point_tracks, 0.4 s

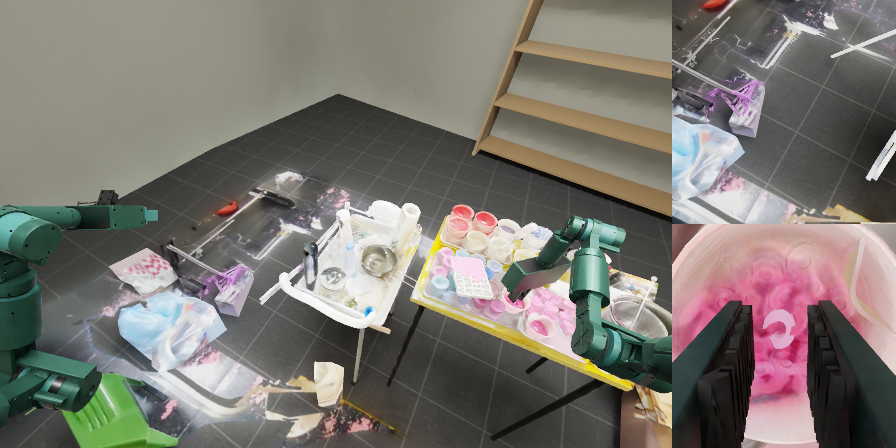R 544 218 877, 0 71 70, 97 -18 18, 18. L -473 -20 682, 0 -5 100, 100 -1 0, 80. Base. Camera 825, 0 -71 -70
0: (535.5, 272.5, 0.793)
1: (511.0, 297.7, 0.873)
2: (521.8, 294.9, 0.880)
10: (91.6, 217.2, 0.562)
11: (155.7, 215.5, 0.682)
12: (113.0, 215.8, 0.682)
base: (0.000, 0.000, 0.000)

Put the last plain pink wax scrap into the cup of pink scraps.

0: (538.2, 268.9, 0.780)
1: (513.0, 294.8, 0.861)
2: (523.9, 292.0, 0.868)
10: (91.7, 217.1, 0.562)
11: (155.7, 215.5, 0.682)
12: (113.0, 215.8, 0.682)
